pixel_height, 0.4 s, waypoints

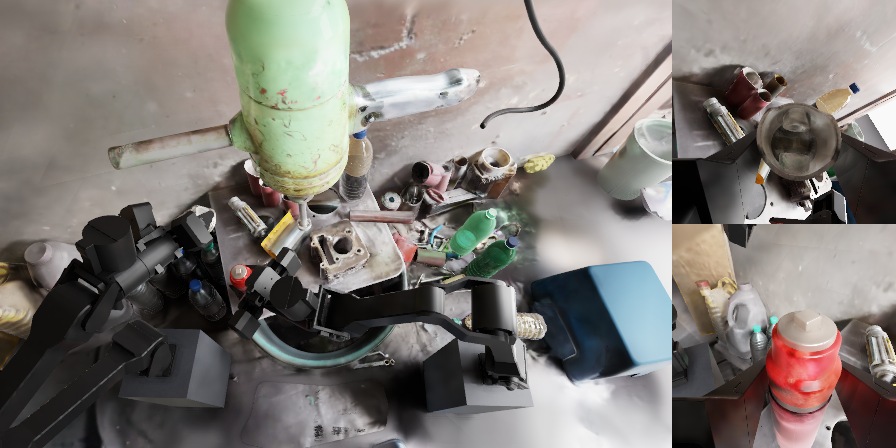R -177 712 274, -82 30 48, 50 -1 86, 40. L -240 597 348, 44 36 82, 74 -66 -11, 42. Camera 835, 2 87 50, 100 -2 0

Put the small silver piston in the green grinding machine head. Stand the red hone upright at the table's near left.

R242281115500500500460 L201220238500500500458
